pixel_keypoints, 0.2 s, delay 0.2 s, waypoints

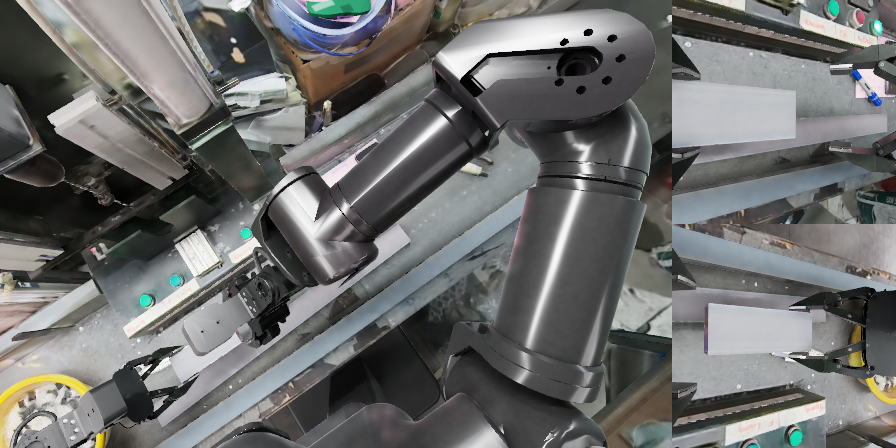R -168 171 576, -51 50 70, -57 -81 16, 69. L -277 257 592, 56 -21 80, 56 81 -18, 50. Camera 759, 0 -20 -98

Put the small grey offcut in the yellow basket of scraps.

R430609502421678500393610501 L243801442331746456318709449
